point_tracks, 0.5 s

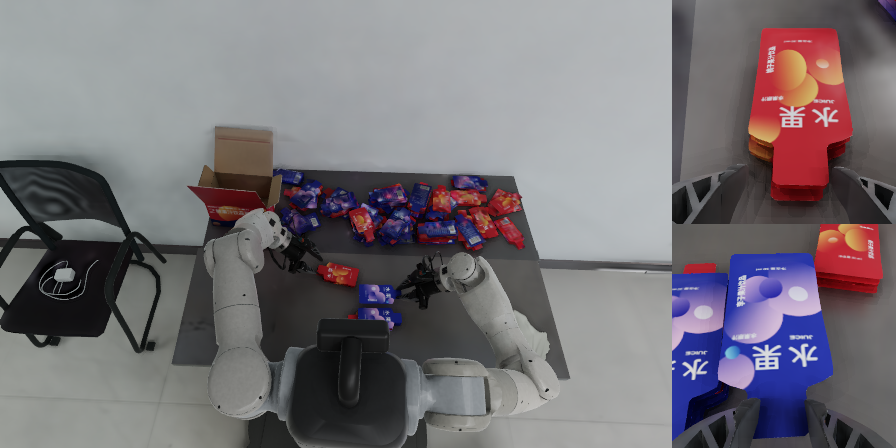R 207 225 1278, -69 37 62, 6 -83 56, 27. L -65 141 1356, 65 55 52, -26 81 -53, 48. Camera 1243, 1 -56 -83
0: (432.0, 283.8, 1.204)
1: (400.8, 300.9, 1.265)
2: (400.3, 287.4, 1.291)
10: (291.8, 247.0, 1.293)
11: (313.9, 274.1, 1.338)
12: (319.6, 256.9, 1.374)

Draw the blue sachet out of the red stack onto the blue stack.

0: (431.7, 285.3, 1.200)
1: (400.6, 301.6, 1.264)
2: (399.9, 291.0, 1.284)
10: (283.2, 241.7, 1.271)
11: (306.0, 269.5, 1.315)
12: (312.0, 252.1, 1.352)
